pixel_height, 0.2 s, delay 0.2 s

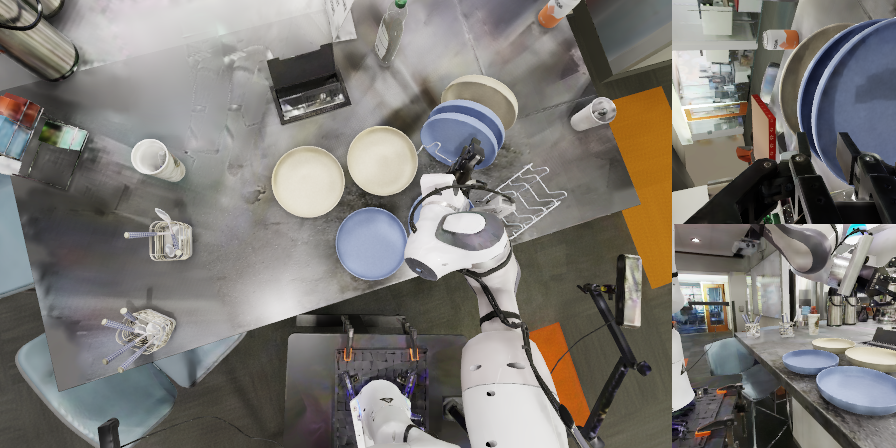R 359 733 251, 49 34 81, -18 94 -29, 28. Camera 988, 6 99 9, 100 -6 0

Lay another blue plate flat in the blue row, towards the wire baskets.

R476129224499500500499
